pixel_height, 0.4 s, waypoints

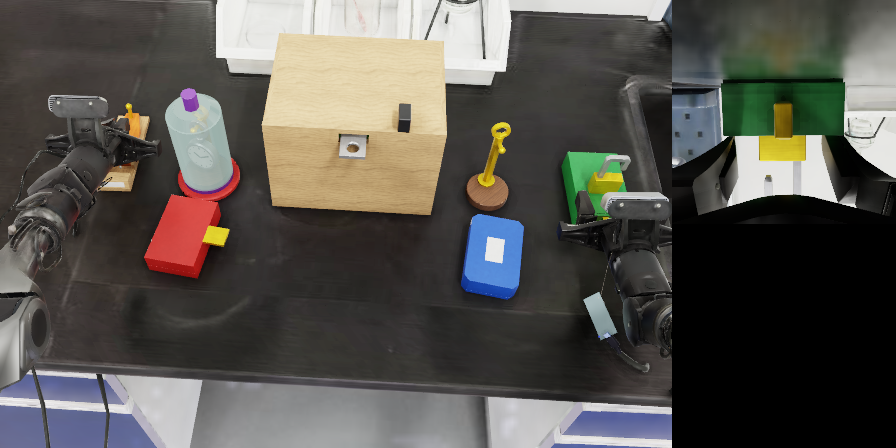R 392 765 566, 5 23 97, -100 -1 5, 59. L -341 767 714, 6 40 92, -100 0 7, 0. Camera 816, 0 82 57, 100 0 0

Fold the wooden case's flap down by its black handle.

R541181115485479510495 L119125049500500500500
